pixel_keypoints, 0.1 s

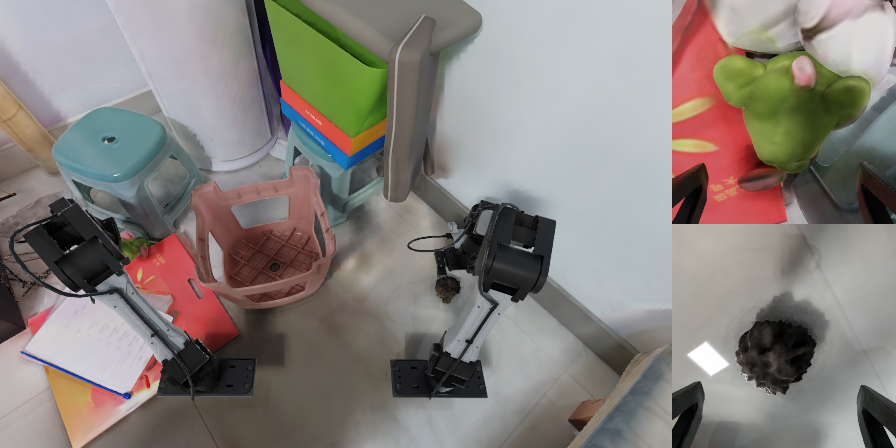R 336 136 1016, -3 56 83, 100 -4 6, 97. L -617 71 1036, -13 25 96, -43 -89 17, 93. Camera 1014, 2 -53 -85

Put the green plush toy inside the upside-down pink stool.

R634541500600574500639571500 L267522512282509512293566507
